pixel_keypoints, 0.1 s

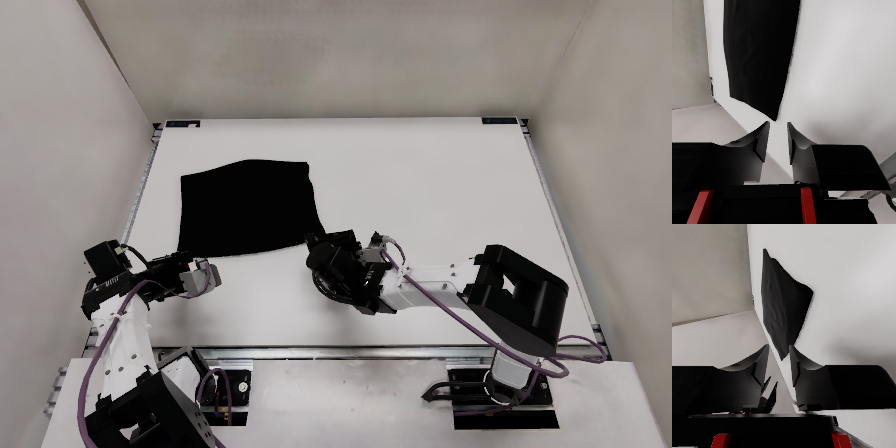R -49 42 866, -23 -48 84, 22 82 53, 29. L -330 87 842, 37 -24 90, 27 95 15, 29. Camera 859, -1 -52 -85

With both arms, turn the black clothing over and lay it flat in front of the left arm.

done
